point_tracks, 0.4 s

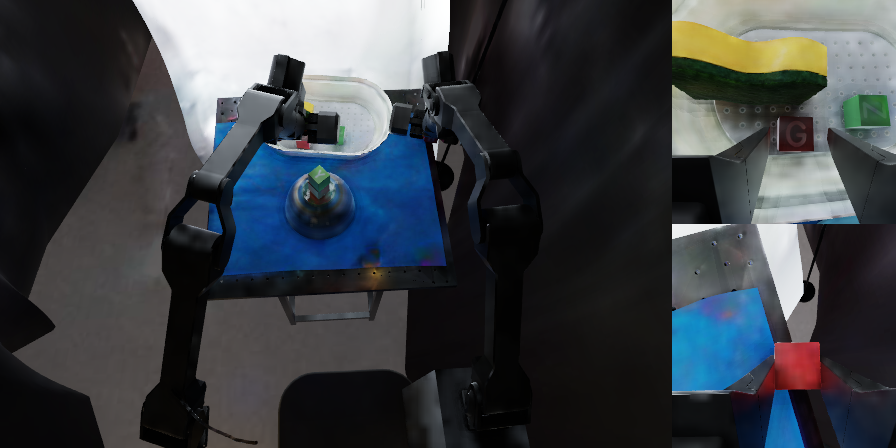R 211 -202 961, 10 -2 99, 98 19 -10, 25. L -74 -198 931, 17 -8 98, 98 9 -17, 43. Camera 817, -1 -42 -91
0: (438.9, 120.7, 0.841)
1: (421.6, 131.0, 0.963)
2: (441.7, 134.4, 0.959)
10: (285.2, 123.2, 0.813)
11: (315.8, 132.4, 0.926)
12: (287.1, 130.8, 0.936)

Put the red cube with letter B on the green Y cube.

0: (429.3, 122.2, 0.779)
1: (410.3, 134.5, 0.899)
2: (426.5, 134.9, 0.898)
10: (254.8, 126.5, 0.763)
11: (289.0, 134.7, 0.878)
12: (258.2, 133.9, 0.886)
